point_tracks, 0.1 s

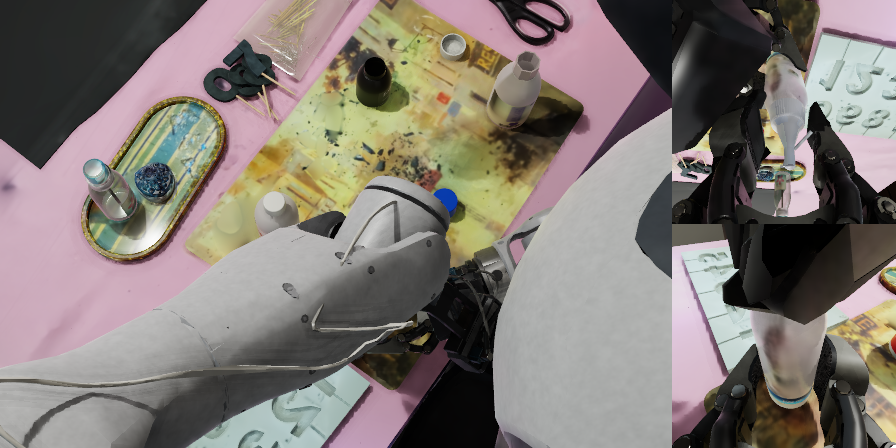R 28 119 949, -94 35 1, -34 -92 21, 44. L 38 100 873, 1 32 95, -45 85 -28, 31. Camera 988, 0 -32 -95
0: (459.8, 292.5, 0.947)
1: (370.1, 355.8, 0.942)
2: (350.8, 302.5, 0.955)
10: (376.1, 292.4, 0.760)
11: (361.6, 341.5, 0.866)
12: (382.7, 298.8, 0.880)

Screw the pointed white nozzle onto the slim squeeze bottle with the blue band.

0: (460.9, 292.8, 0.947)
1: (377.0, 372.1, 0.938)
2: (346.3, 287.5, 0.959)
10: (376.1, 292.4, 0.760)
11: (356.6, 351.7, 0.863)
12: (387.6, 288.9, 0.884)
